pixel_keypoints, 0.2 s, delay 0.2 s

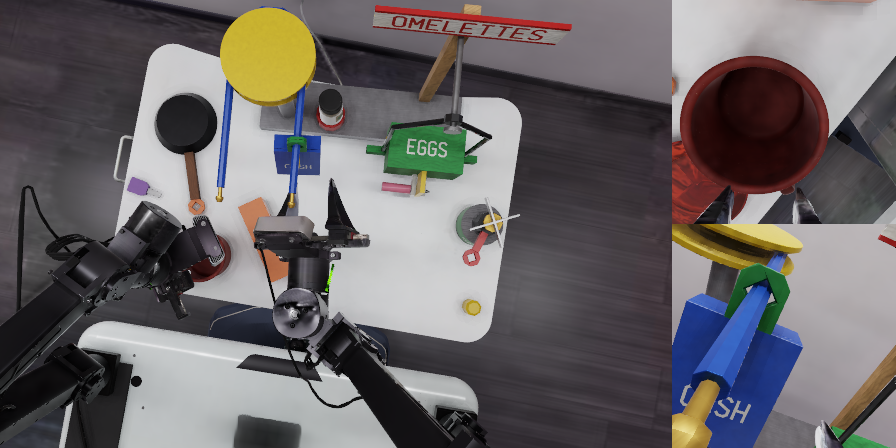R -32 -49 754, 3 -98 18, 93 -4 -37, 53. L -252 65 870, 15 4 99, 43 90 -11, 30. Camera 999, 0 -5 -100

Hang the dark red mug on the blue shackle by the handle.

R505602451502499520521468482 L334611523380596520360567516
